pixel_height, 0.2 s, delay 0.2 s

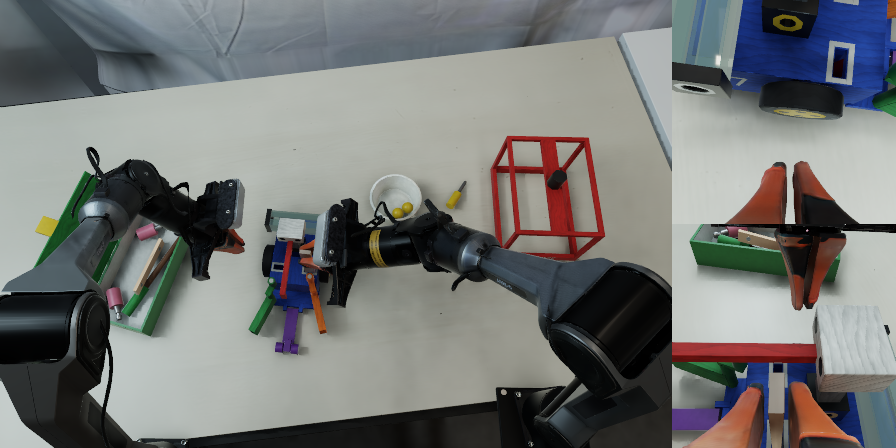R -72 737 257, -82 57 11, 12 -1 99, 6. L -197 791 295, 47 88 -6, -1 -7 -100, 0. Camera 867, -3 92 39, 100 4 0

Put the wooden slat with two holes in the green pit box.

R305250156500500501494 L236246076
